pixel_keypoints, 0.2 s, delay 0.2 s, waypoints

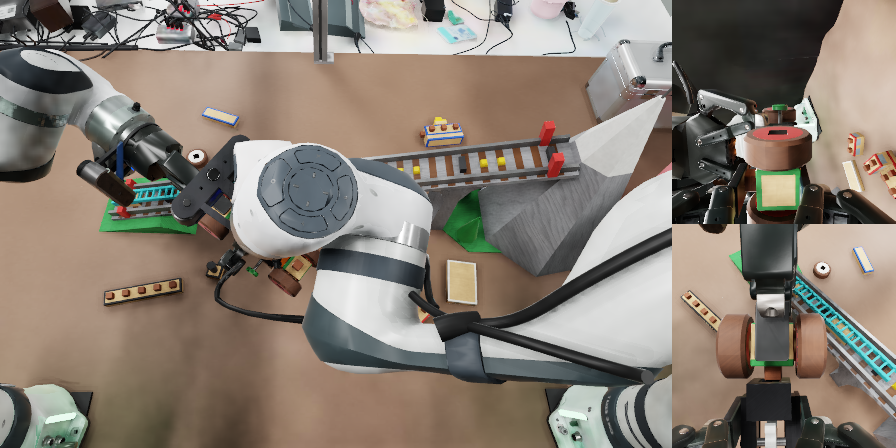R -128 16 609, -32 11 94, 58 -76 29, 47. L -168 -22 603, 79 62 -3, -14 23 96, 43. Camera 847, 3 -45 -89

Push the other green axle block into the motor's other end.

R430504507414526516425506497 L326408500388481469386476533
